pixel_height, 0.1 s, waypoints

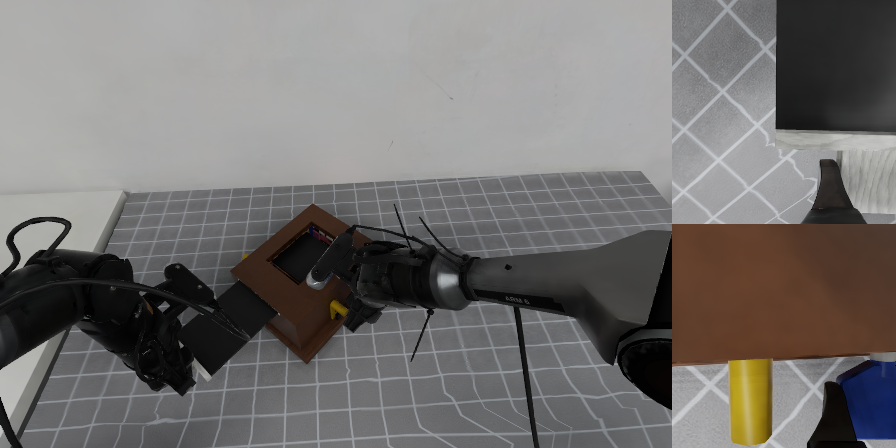R 43 543 323, 0 91 42, 62 -33 71, 39. L -234 496 187, 1 100 1, 75 0 -67, 34. Camera 597, -2 75 66, 100 3 0

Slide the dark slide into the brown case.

R373293054500500500461 L181362102501499499466
